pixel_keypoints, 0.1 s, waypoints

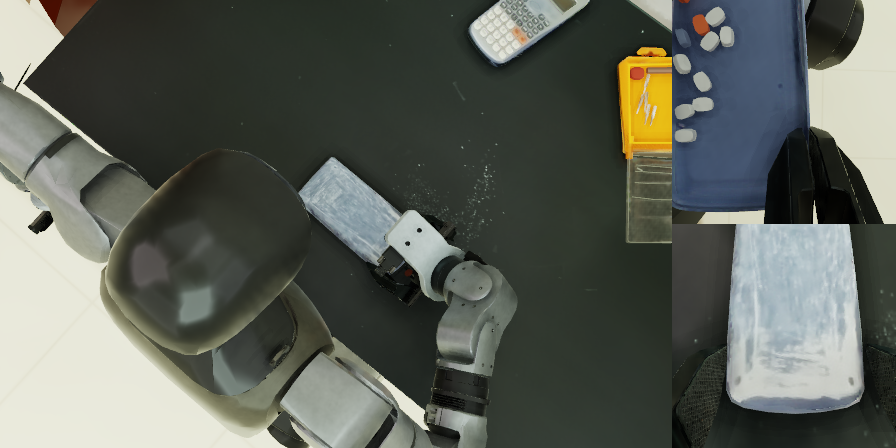R 71 25 1048, -53 -34 78, 66 -73 14, 75. L -298 7 1082, 37 48 79, -63 76 -17, 1. Camera 1053, 0 -17 -99

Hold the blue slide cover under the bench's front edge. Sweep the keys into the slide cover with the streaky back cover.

R618591502536571504579500502 L212436499270513500278498499
